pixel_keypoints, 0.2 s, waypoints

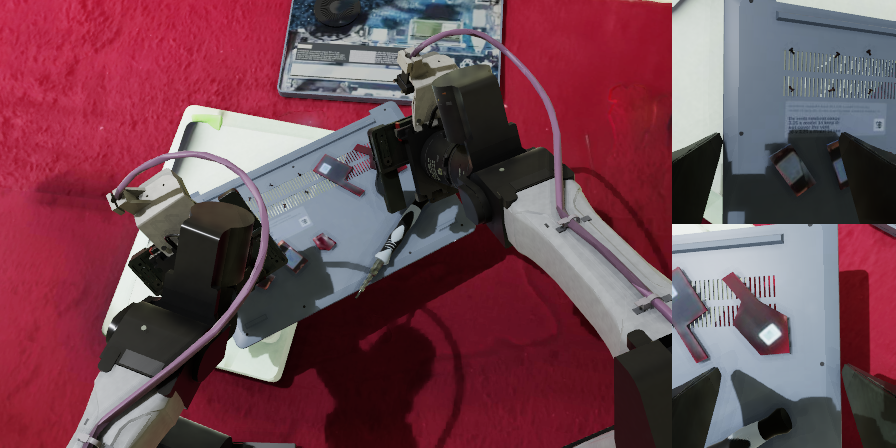R 94 -66 840, -38 -25 89, 89 -37 28, 87. L -127 39 799, -14 -40 91, 83 -54 -11, 87. Camera 881, -7 -35 -93

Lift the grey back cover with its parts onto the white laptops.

R582426491483450468546386491 L399631486423502480363597490
